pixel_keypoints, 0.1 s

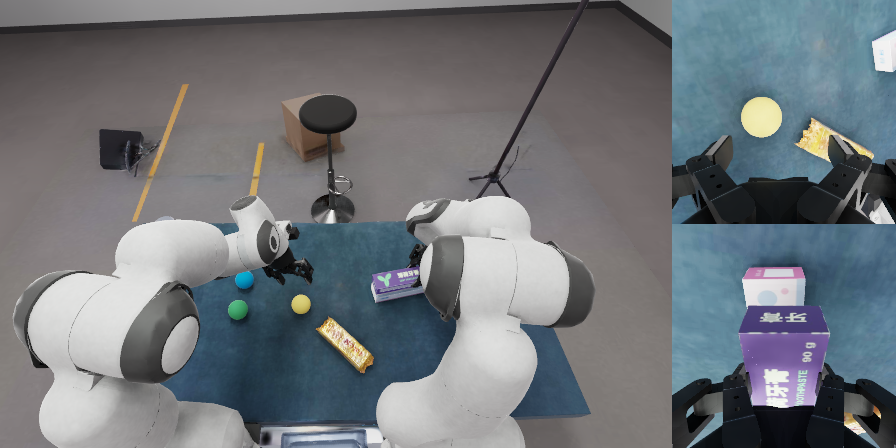R 247 168 1097, -37 64 67, 19 76 -62, 47. L -121 175 1036, 31 69 65, 93 -7 -37, 85. Camera 1069, -3 -62 -79

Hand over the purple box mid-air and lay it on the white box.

R597546519575573506578583530 L442548514477580515442592502
